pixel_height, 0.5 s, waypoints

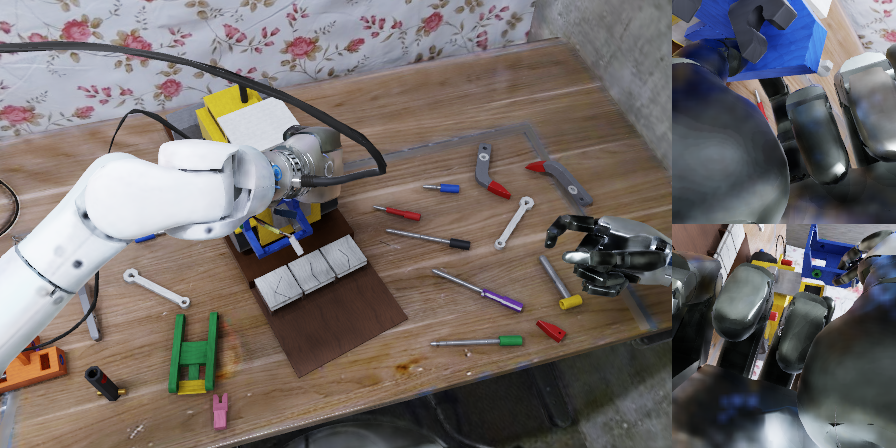R 294 636 391, -93 -36 -9, 28 -53 -80, 27, tips 52 -135 242, 53 -172 242, 48 -134 149, 70 -130 139, 78 -143 115. L -63 628 500, -34 73 59, 86 -1 51, 9, tips -21 147 233, -22 163 233, -7 148 143, 14 148 139, 24 161 123. Camera 893, 0 83 56, 100 0 0

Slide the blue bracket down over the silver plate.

R561250257500500500503t500499500i500501500 L314187229502501502491i500500500
